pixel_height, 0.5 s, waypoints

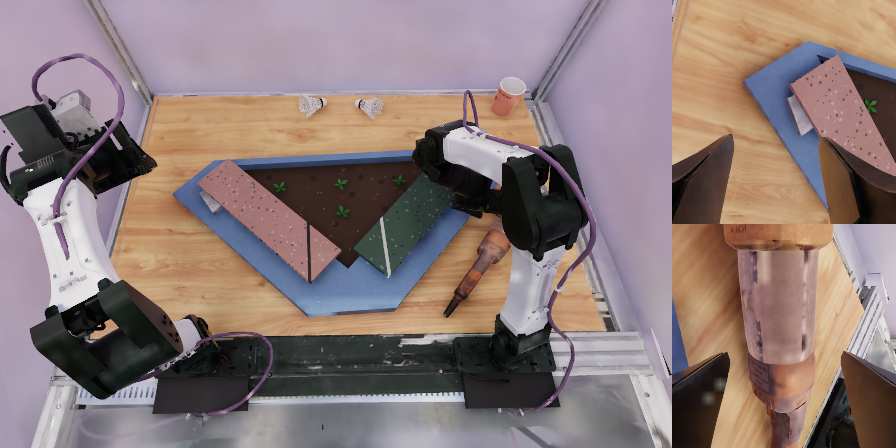R 355 743 418, 83 56 1, 48 -70 -52, 83. L -386 600 439, -2 63 77, 93 -28 25, 62. Camera 838, 0 89 46, 100 0 0

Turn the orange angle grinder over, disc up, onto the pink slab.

R507224056500498499501 L134166238500500500499
